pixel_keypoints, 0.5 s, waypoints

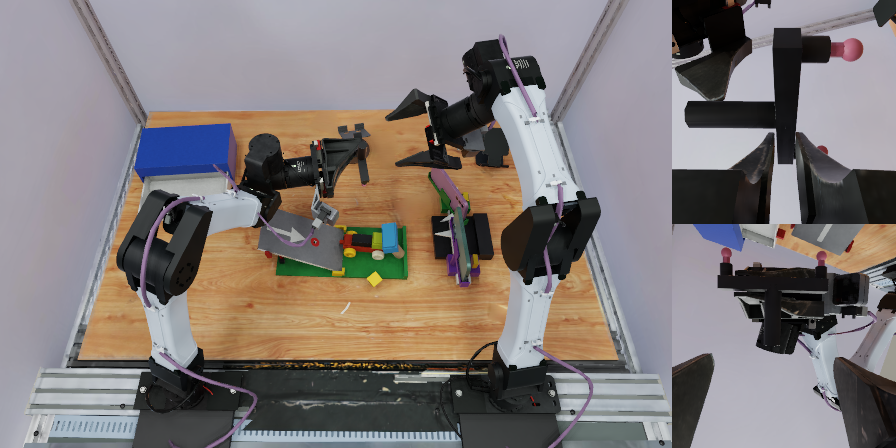R 113 -154 856, -70 28 66, 15 96 -25, 87. L 39 -150 921, 99 -14 4, 0 27 96, 12. Camera 958, -2 -52 -85

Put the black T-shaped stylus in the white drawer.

R657363456588351454598442465 L451409500509402507511393520
